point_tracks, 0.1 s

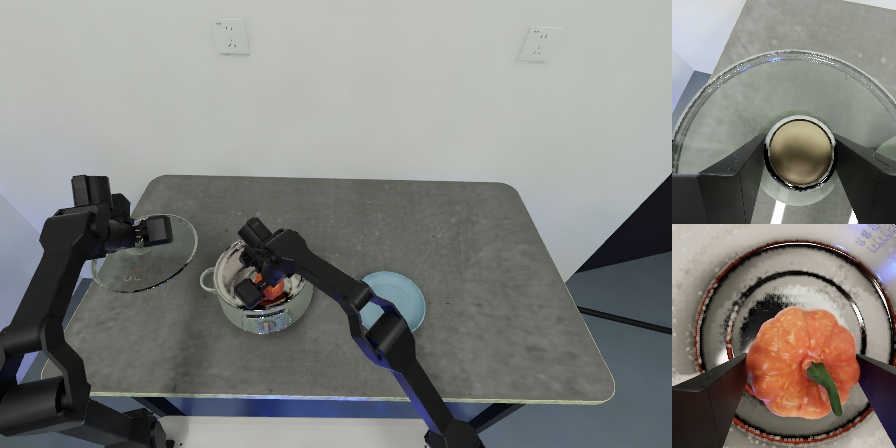R -173 151 874, -29 42 86, 67 -55 50, 71. L -458 33 784, -16 8 98, 97 -17 17, 41. Camera 848, 2 -67 -74
0: (275.6, 268.2, 0.771)
1: (255.1, 294.0, 0.852)
2: (282.2, 271.7, 0.897)
10: (112.3, 235.5, 0.666)
11: (151.7, 235.8, 0.789)
12: (123.5, 240.4, 0.779)

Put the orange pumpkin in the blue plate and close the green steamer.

0: (277.0, 262.8, 0.749)
1: (260.5, 282.8, 0.840)
2: (276.1, 270.2, 0.865)
10: (112.3, 235.5, 0.666)
11: (142.3, 237.4, 0.786)
12: (133.1, 238.9, 0.782)
